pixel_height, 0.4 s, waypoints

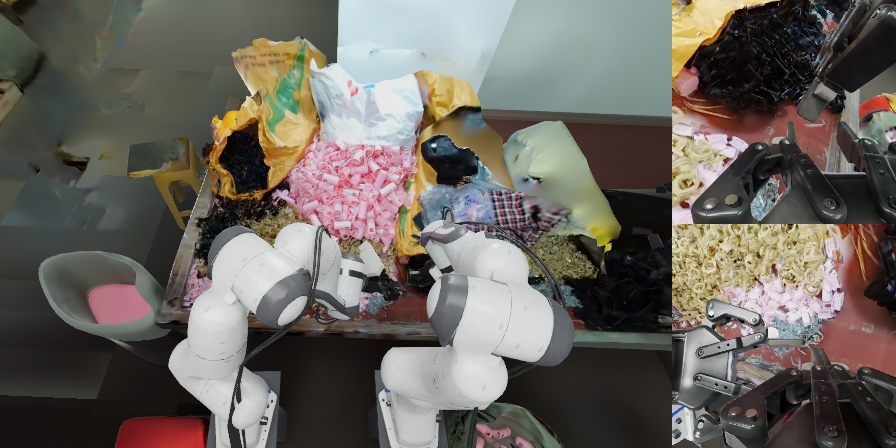R 267 1133 479, -50 86 0, 86 50 1, 0. L 240 1136 465, 87 50 1, 27 -44 -86, 44. Camera 1241, 2 84 54, 100 -2 0

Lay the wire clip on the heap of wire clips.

R408285107500500500499 L401289104501500501499
